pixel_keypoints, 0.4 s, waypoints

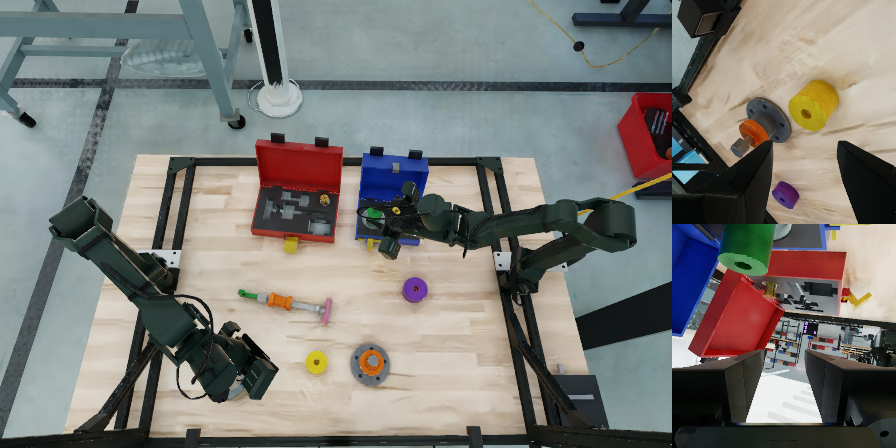R 94 -22 974, -81 -20 55, -38 90 -24, 34. L -138 289 813, 62 43 66, -59 -30 75, 34. Camera 1007, 1 -43 -90

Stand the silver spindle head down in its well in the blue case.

R590510506548480500538504476 L434662533464704502485694516
